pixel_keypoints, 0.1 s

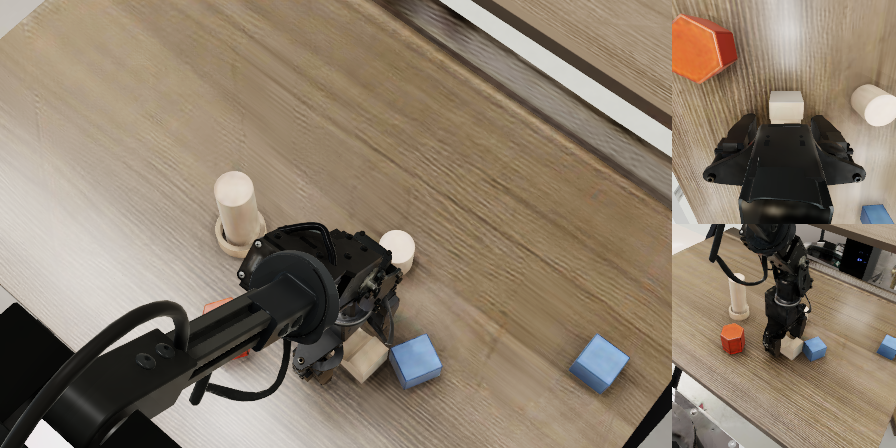R 8 89 754, 1 39 92, 71 -65 27, 51. Camera 751, 0 -39 -92

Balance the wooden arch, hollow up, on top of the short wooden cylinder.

R511598503496696509525655495
